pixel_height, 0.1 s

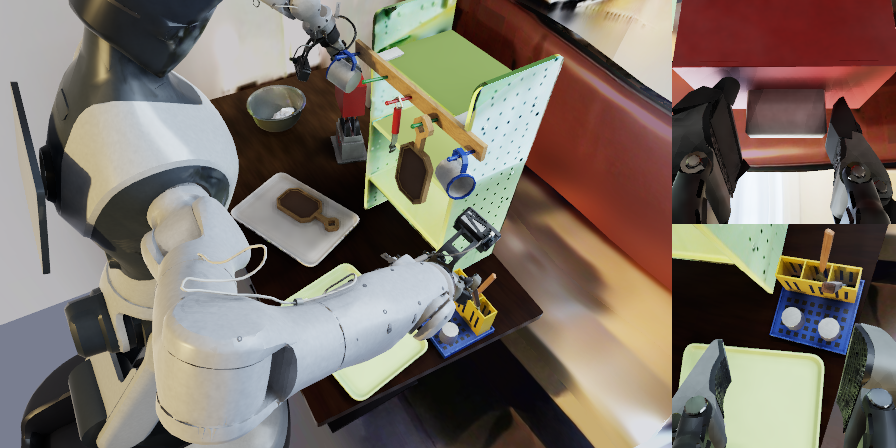R 209 762 537, 44 63 64, 68 23 -69, 65. L 37 794 1219, 47 88 11, -20 -1 98, 47. Camera 1077, 0 76 65, 100 0 0

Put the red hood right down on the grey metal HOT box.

R454271315500500500501 L350079254500500500456
